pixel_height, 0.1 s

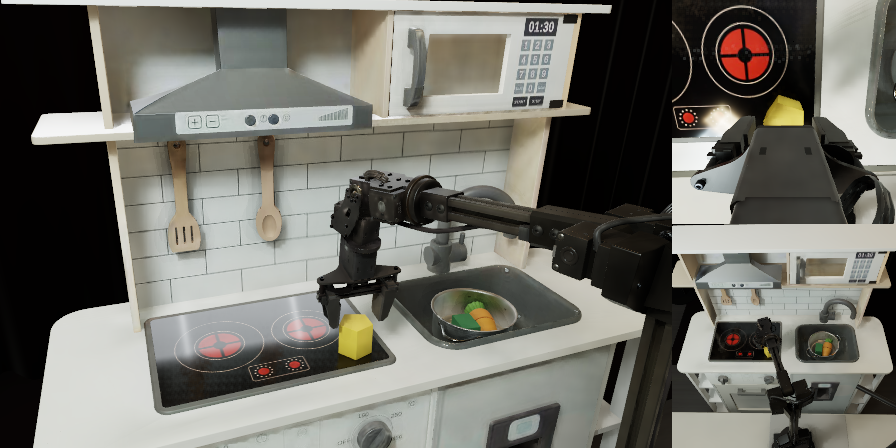R 31 341 572, -4 99 13, 94 0 33, 49. Camera 462, 1 37 93, 100 -2 0

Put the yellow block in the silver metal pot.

R357321105499500499502
